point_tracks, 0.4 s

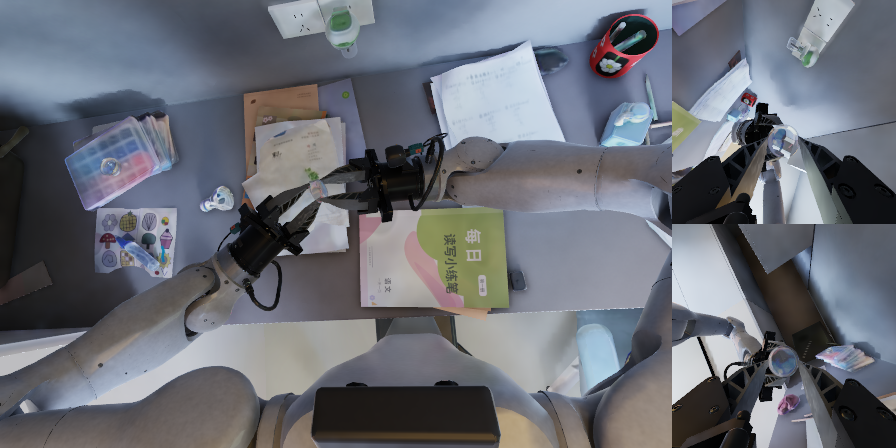R -16 -54 639, -99 12 -8, -14 -79 60, 36. L -36 -43 636, 74 -66 -8, -50 -47 -73, 37. Camera 876, -19 -13 -97
0: (398.9, 182.1, 0.648)
1: (328.0, 203.2, 0.622)
2: (323.8, 177.7, 0.655)
10: (258.7, 246.3, 0.646)
11: (303.5, 187.4, 0.615)
12: (322.6, 205.9, 0.657)

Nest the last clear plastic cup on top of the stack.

0: (398.8, 182.0, 0.648)
1: (328.5, 206.5, 0.618)
2: (323.2, 174.7, 0.659)
10: (258.1, 245.8, 0.646)
11: (303.3, 187.4, 0.616)
12: (321.6, 204.9, 0.656)
